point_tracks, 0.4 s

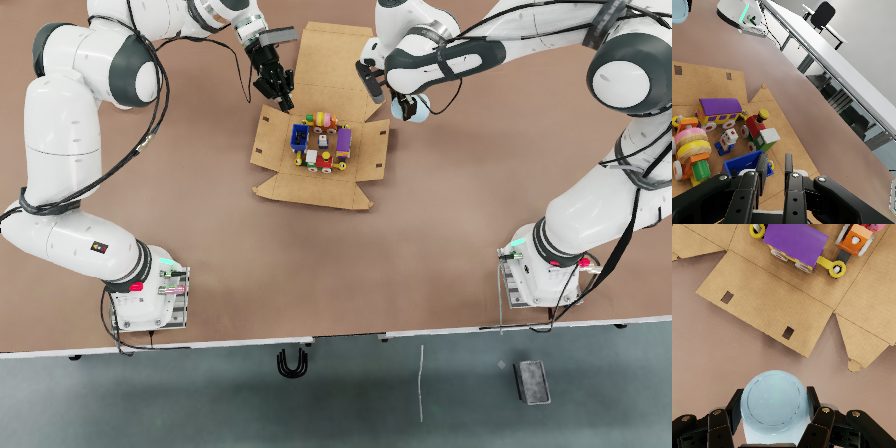R 178 -313 1153, 17 39 90, -38 -82 43, 64. L -133 -319 1141, 42 89 19, -60 43 -68, 21. Camera 1139, -1 -31 -95
0: (399.6, 77.8, 1.045)
1: (408.3, 119.9, 1.135)
2: (394.6, 98.1, 1.171)
10: (266.4, 62.7, 1.118)
11: (281.3, 107.4, 1.127)
12: (291.6, 103.8, 1.155)

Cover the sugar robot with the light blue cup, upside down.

0: (390.4, 72.9, 1.031)
1: (386.7, 114.8, 1.125)
2: (378.1, 103.9, 1.143)
10: (245.3, 71.7, 1.121)
11: (271.6, 109.8, 1.123)
12: (277.9, 106.9, 1.157)
